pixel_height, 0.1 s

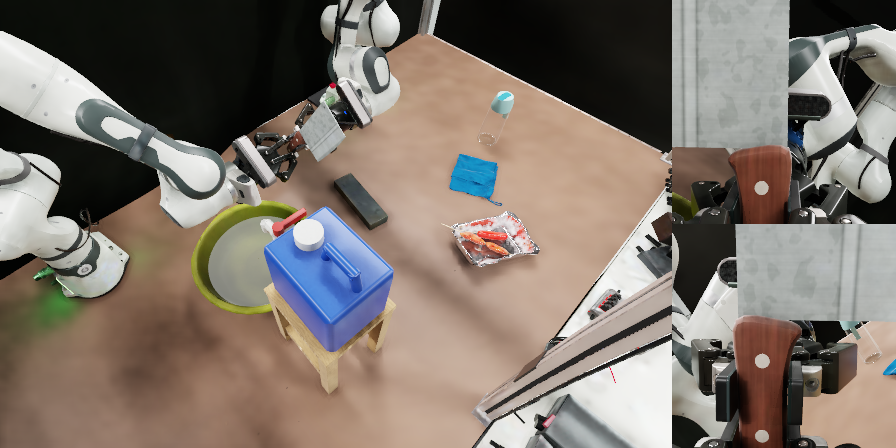R -102 683 716, 72 5 69, 55 56 -62, 28. L -100 656 693, -74 -7 -67, -52 -57 63, 28. Camera 1004, 0 82 57, 100 0 0

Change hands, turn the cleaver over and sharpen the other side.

R296143321500500500472 L295142348500500500472
